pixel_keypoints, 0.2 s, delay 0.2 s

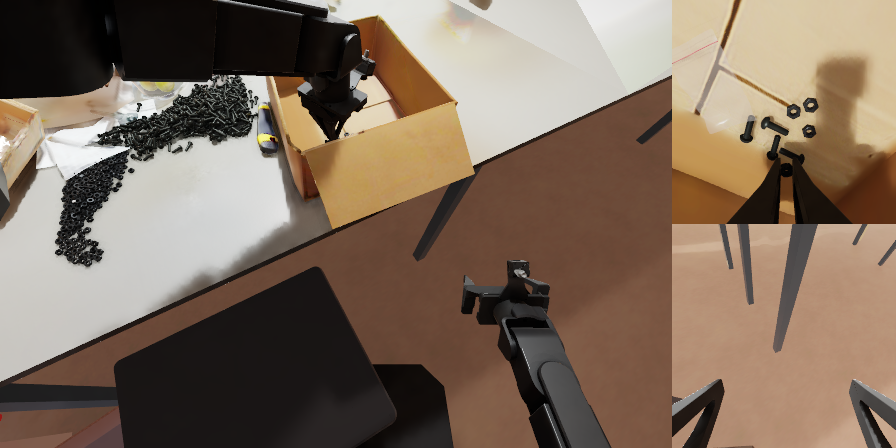R 320 116 611, 11 -44 89, 99 -4 -15, 99. L -6 -171 566, 0 50 87, 77 56 -32, 9. Base. Camera 455, -1 -50 -87

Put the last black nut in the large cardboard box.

R680648500625585500686584500 L496286516501375516493367511 B500500500
